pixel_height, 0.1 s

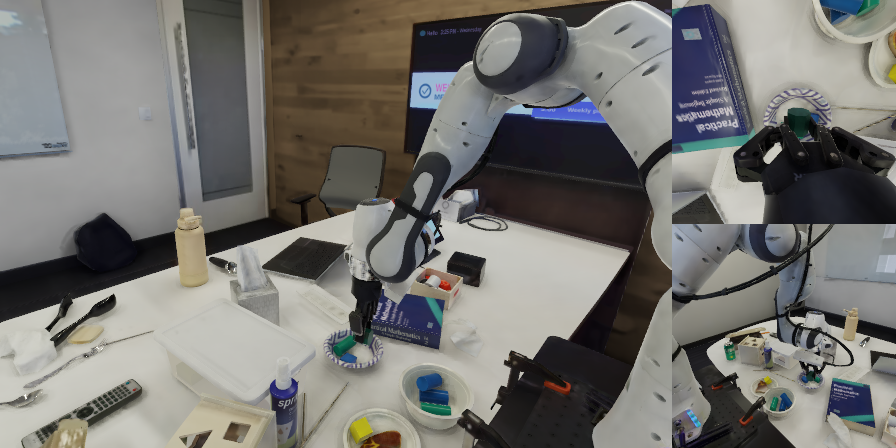R 85 569 778, -1 100 0, -46 -1 -89, 38. Camera 645, 1 34 94, 100 -3 0

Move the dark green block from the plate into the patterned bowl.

R363334072500500499462
